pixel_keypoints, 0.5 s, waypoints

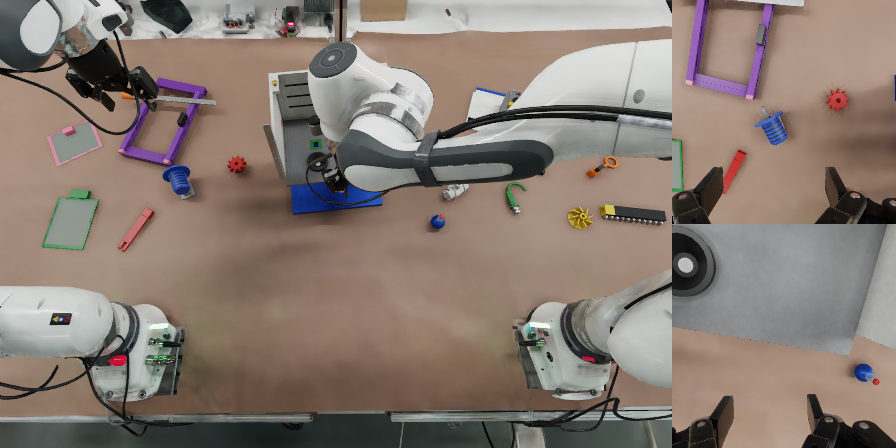R 56 -83 783, 17 40 90, 93 -37 -1, 62. L -428 -245 737, 0 35 94, 100 -1 0, 83. Camera 935, -1 -35 -94

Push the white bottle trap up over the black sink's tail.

R545445500540504492559455513 L264263500323328500278329500
